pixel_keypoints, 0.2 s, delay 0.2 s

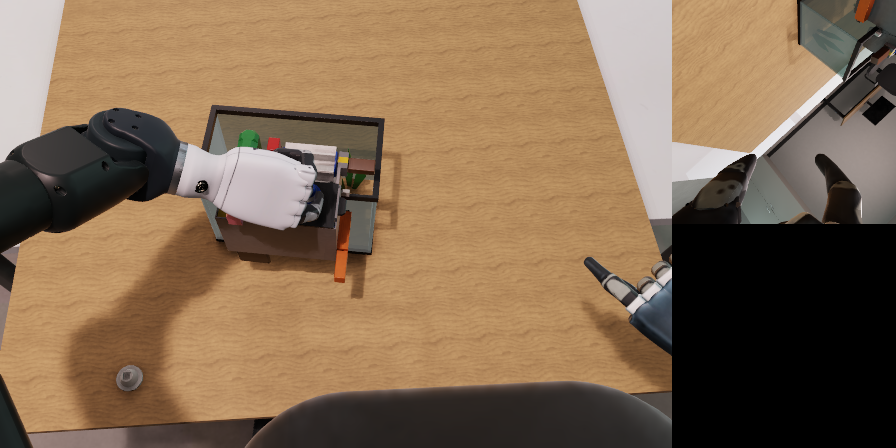R 284 52 661, -29 -45 84, -75 -44 -50, 45, tips 11 88 175, 12 148 182, -3 97 122, -22 100 124, -41 101 123. L -30 -41 747, 47 -24 85, 78 56 -28, 15, tips -10 100 174, -10 137 185, 4 98 123, 23 100 124, 41 103 123. Camera 886, 0 -45 -89

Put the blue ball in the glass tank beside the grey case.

R851676500783592501748552498t500500500l500500500 L415484504491469500456431507t500500500i500501500l500500500
